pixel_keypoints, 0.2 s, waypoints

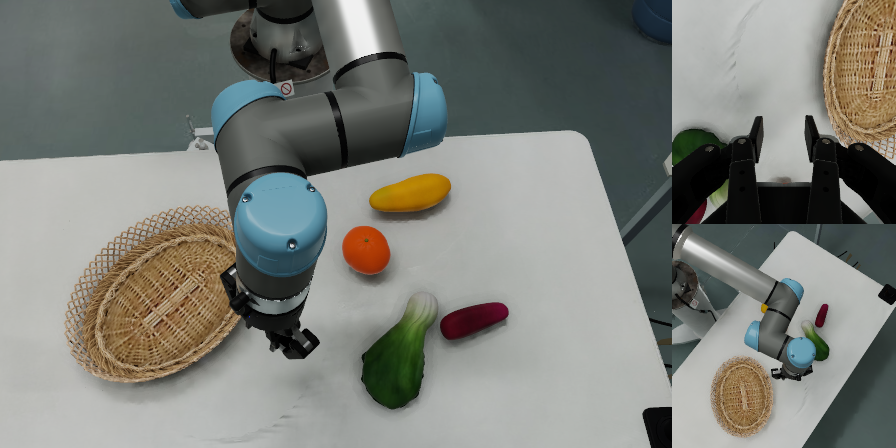R -90 136 755, -16 46 87, -72 -66 22, 40. Camera 887, 1 -47 -88

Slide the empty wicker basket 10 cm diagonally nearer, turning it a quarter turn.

R382647584396692586369648576
